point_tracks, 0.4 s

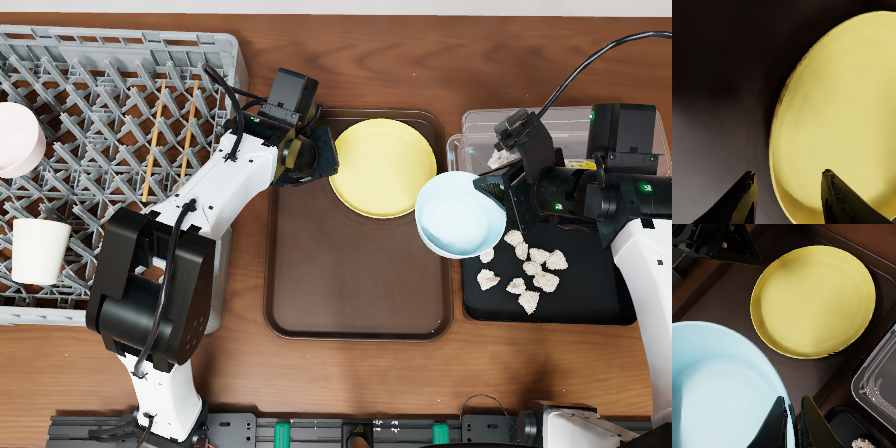R 198 -53 748, -59 -14 79, 72 -54 44, 6. L -19 -98 906, 35 2 94, 90 -28 -33, 30. Camera 896, 0 -33 -94
0: (567.1, 192.9, 0.653)
1: (478.4, 189.2, 0.742)
2: (490.1, 179.1, 0.754)
10: (292.7, 153.0, 0.793)
11: (338.2, 158.6, 0.897)
12: (310.7, 168.3, 0.914)

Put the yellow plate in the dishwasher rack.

0: (567.0, 192.8, 0.653)
1: (479.6, 187.9, 0.744)
2: (488.6, 180.2, 0.752)
10: (302.6, 163.6, 0.834)
11: (343.6, 169.9, 0.940)
12: (316.8, 179.5, 0.955)
